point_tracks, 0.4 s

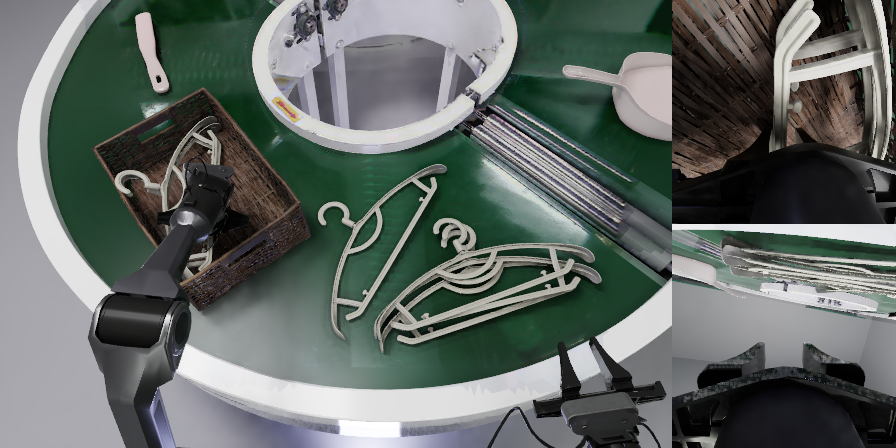R 349 181 712, -5 -76 65, -96 21 18, 37. L -247 2 968, -32 15 94, -95 -6 -31, 20. Camera 879, -7 -48 -87
0: (613.6, 437.0, 0.634)
1: (600.0, 346.8, 0.707)
2: (558.4, 353.5, 0.717)
10: (214.9, 214.5, 0.856)
11: (198.9, 224.5, 0.962)
12: (219.9, 225.8, 0.974)

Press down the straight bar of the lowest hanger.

0: (615.3, 409.7, 0.610)
1: (581.8, 328.6, 0.700)
2: (563.6, 331.2, 0.700)
10: (214.0, 198.9, 0.803)
11: (198.7, 208.9, 0.911)
12: (220.3, 210.5, 0.923)
